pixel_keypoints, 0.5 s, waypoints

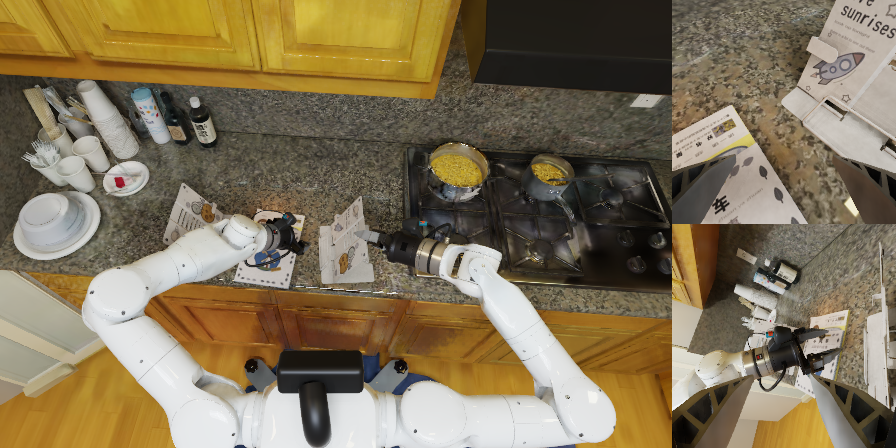R 64 31 1022, -82 -23 52, 45 30 84, 44. L -115 40 1261, 47 2 88, 70 60 -39, 77. Camera 1146, 1 -53 -85

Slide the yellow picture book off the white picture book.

R569537501520511493530523500 L437487543470504539448475540
